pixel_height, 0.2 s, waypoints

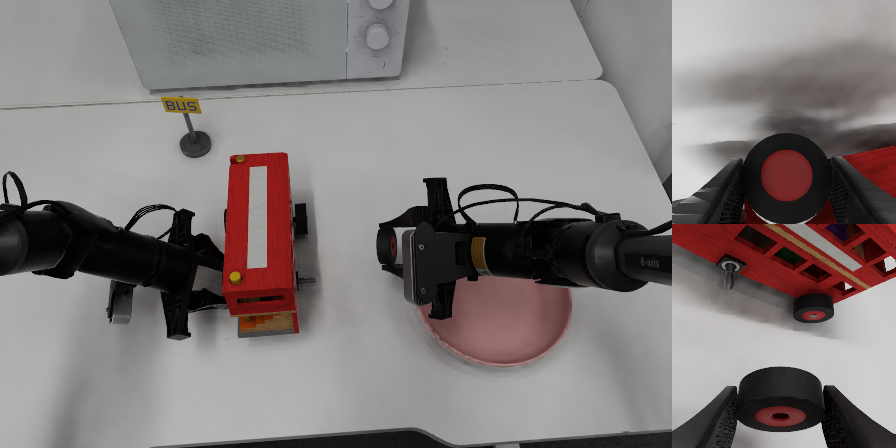R 71 599 346, -66 64 40, -4 -57 82, 46. L -146 654 318, 62 77 13, -8 -10 99, 45. Camera 693, 0 85 53, 100 0 0

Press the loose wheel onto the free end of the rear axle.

R360255091476485527489 L225285040500500500490
